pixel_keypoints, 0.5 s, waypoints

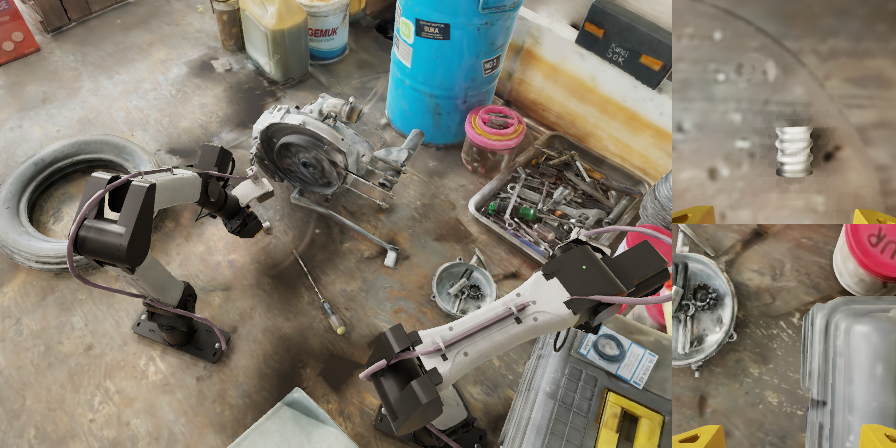R 354 120 806, 21 13 97, 90 37 -25, 46. L -196 -10 1167, 42 30 86, 55 67 -50, 47. Camera 983, 0 -59 -80

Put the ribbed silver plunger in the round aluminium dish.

R737614500696599501740625499 L385467498424505498413479496
